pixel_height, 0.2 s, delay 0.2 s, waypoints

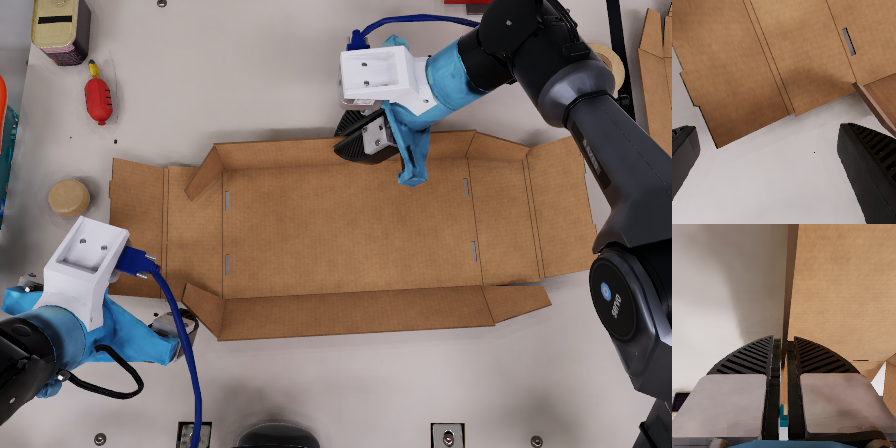R 9 631 275, -62 78 -8, 9 -3 -100, 3. L -223 631 87, 10 94 33, 95 1 -32, 95. Camera 834, -1 96 27, 100 1 0

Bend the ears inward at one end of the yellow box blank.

R347142204501499500497 L133315194502530490501
